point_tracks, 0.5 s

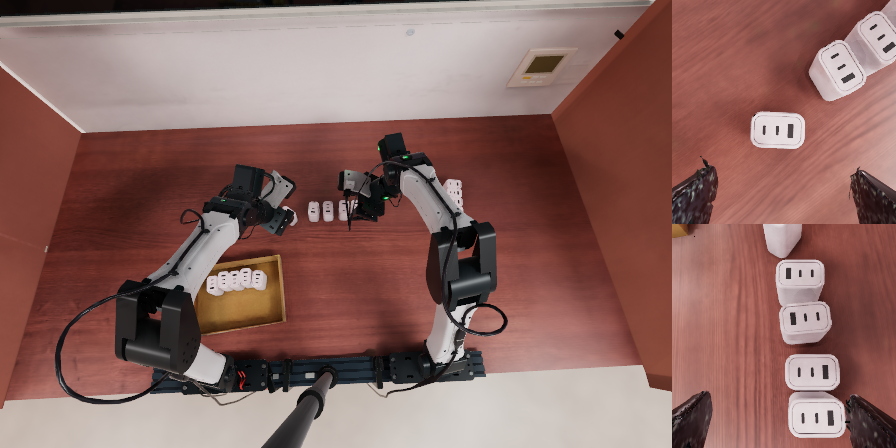R 45 -50 874, -59 29 75, 7 -91 40, 69. L -148 -33 865, 29 -5 96, 81 54 -22, 70. Camera 915, 0 -36 -93
0: (384.4, 188.4, 0.784)
1: (352.0, 220.3, 0.856)
2: (353.5, 190.4, 0.892)
10: (256.4, 212.1, 0.750)
11: (293.3, 220.9, 0.855)
12: (266.8, 202.6, 0.875)

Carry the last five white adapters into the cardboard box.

0: (391.5, 187.2, 0.820)
1: (359.8, 218.1, 0.893)
2: (359.7, 188.5, 0.926)
10: (269.7, 210.7, 0.789)
11: (301.0, 215.3, 0.900)
12: (270.7, 203.7, 0.913)
